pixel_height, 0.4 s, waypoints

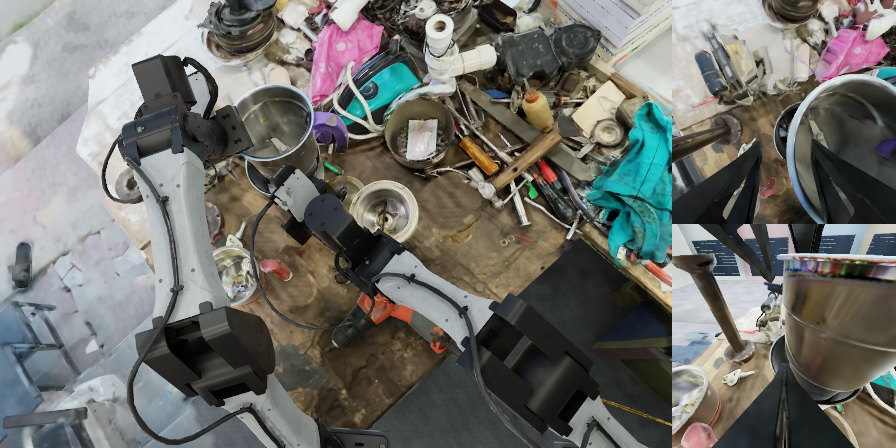R -226 738 270, -73 28 62, 65 0 76, 0. L -296 664 336, -6 90 42, 94 -9 33, 51. Camera 915, -17 95 26, 98 17 0

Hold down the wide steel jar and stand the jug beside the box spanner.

R282190162495501495500 L234137237501503500499
